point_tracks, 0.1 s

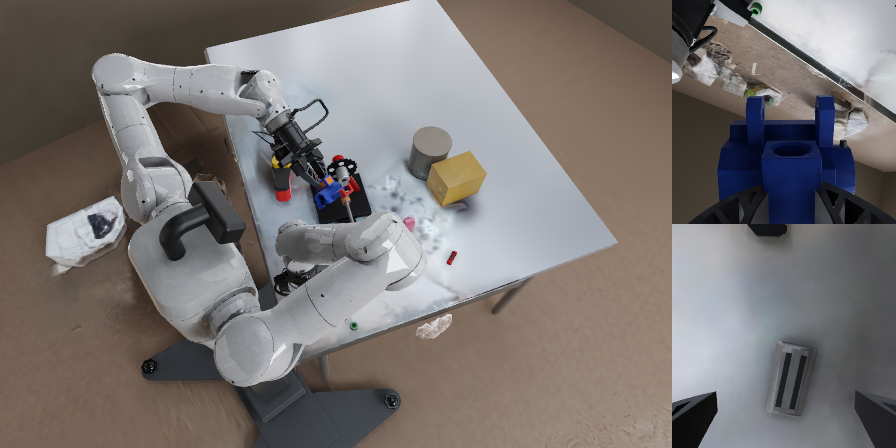R -93 165 1226, -1 49 87, -95 26 -16, 74. L -35 -104 1085, 57 81 11, 58 -49 65, 25. Camera 1199, 0 -51 -86
0: (300.6, 265.3, 1.122)
1: (319.0, 278.1, 1.234)
2: (286.7, 287.6, 1.218)
10: (293.9, 141.7, 1.072)
11: (327.4, 178.2, 1.100)
12: (316.5, 186.0, 1.070)

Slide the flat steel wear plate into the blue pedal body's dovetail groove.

0: (299.2, 265.2, 1.124)
1: (317.5, 276.7, 1.238)
2: (286.2, 289.7, 1.218)
10: (293.9, 141.7, 1.071)
11: (324.9, 180.1, 1.089)
12: (319.0, 184.2, 1.080)
